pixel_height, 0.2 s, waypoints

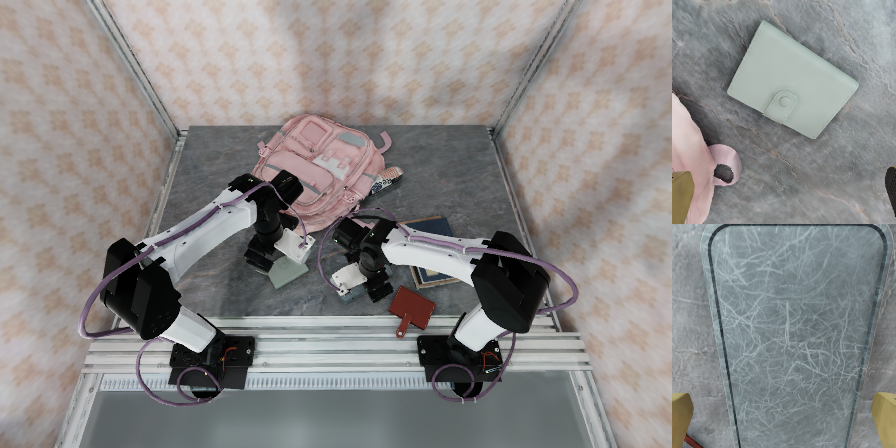R 79 815 292, -4 100 4, -50 -5 87, 90. L -150 735 338, -1 100 0, -43 0 -90, 97. Camera 849, 0 87 49, 100 0 0

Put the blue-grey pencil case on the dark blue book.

R364278021497500495499 L277250113500500500501
